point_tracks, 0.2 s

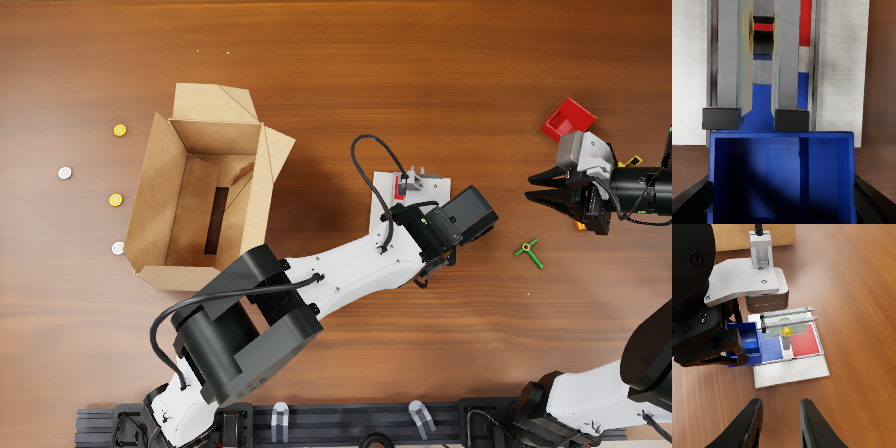R 269 -48 759, -79 -6 61, 29 -91 29, 20. L 129 22 892, 11 -6 99, 99 4 -11, 60. Camera 908, 0 -30 -95
0: (636.6, 190.2, 0.685)
1: (534.0, 202.1, 0.753)
2: (539.5, 175.1, 0.764)
10: (420.5, 244.9, 0.773)
11: (443.6, 238.8, 0.888)
12: (392.5, 236.9, 0.897)

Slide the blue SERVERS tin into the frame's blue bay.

0: (636.6, 189.9, 0.685)
1: (534.0, 201.6, 0.753)
2: (539.5, 175.1, 0.764)
10: (418.3, 241.8, 0.787)
11: (436.9, 238.6, 0.903)
12: (394.1, 236.1, 0.910)
